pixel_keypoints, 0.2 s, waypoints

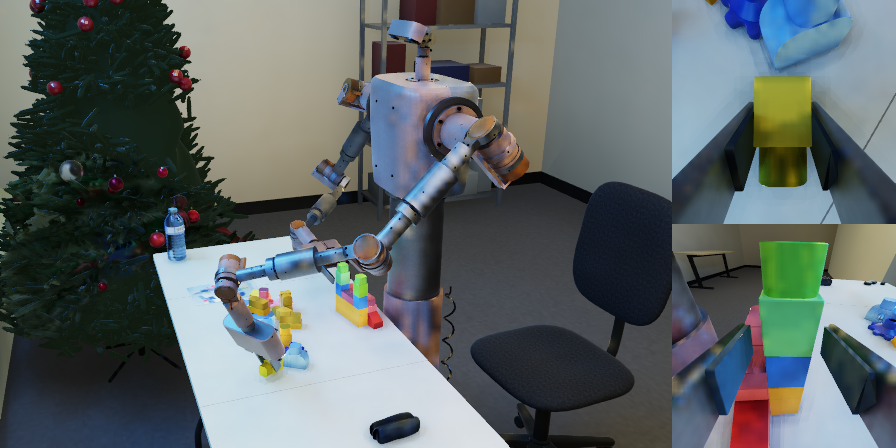R 11 157 2023, 47 51 -72, -88 15 -46, 46. L -161 347 1703, 28 69 67, 80 22 -56, 30. Camera 945, 0 -94 -34

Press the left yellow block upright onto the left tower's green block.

R486546500514576501493583499 L420643493442690495431684490
